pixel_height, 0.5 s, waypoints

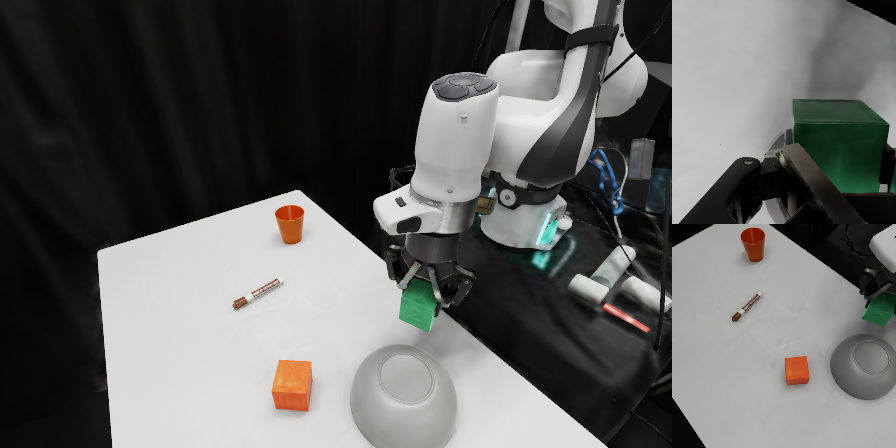R 137 435 398, 0 100 -1, 84 -1 -54, 49. Camera 554, -1 56 83, 100 2 0

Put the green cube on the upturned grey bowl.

R417321147501465500459
